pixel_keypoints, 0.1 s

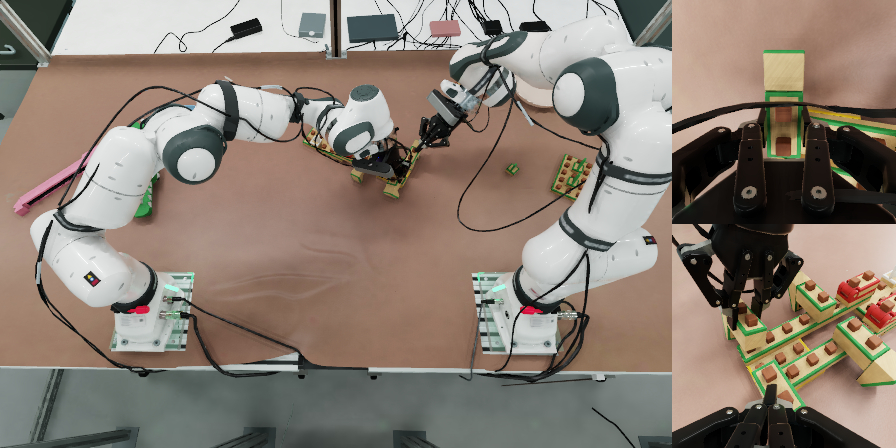R 267 -242 1209, -59 62 52, -48 -78 40, 0. L 187 -146 1189, 33 50 80, -82 -27 50, 32. Camera 1087, -2 -42 -91

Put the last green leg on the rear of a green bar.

R607349513582394514579387514 L551391504557426498563428511
